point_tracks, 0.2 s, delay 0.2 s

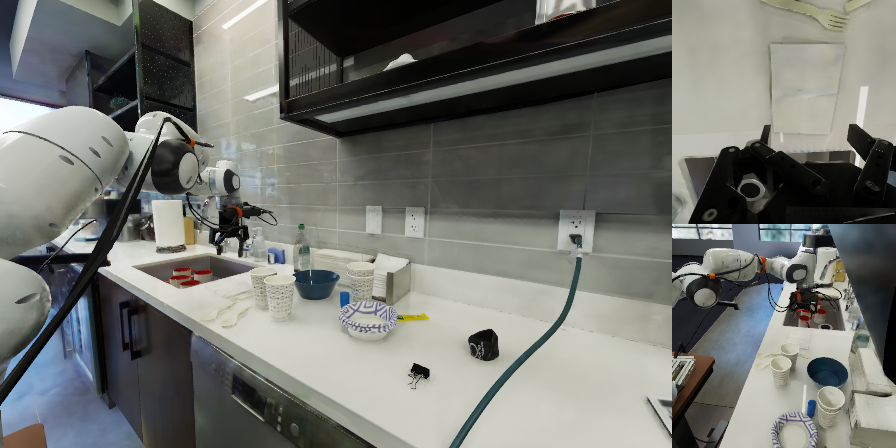R -406 114 990, 0 100 10, -62 8 -78, 84. Camera 347, 0 -99 -10
0: (229.3, 222.5, 0.978)
1: (242.9, 251.3, 1.031)
2: (217.4, 255.8, 0.950)

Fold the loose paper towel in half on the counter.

0: (229.4, 222.4, 0.977)
1: (242.7, 251.4, 1.028)
2: (217.1, 255.7, 0.947)
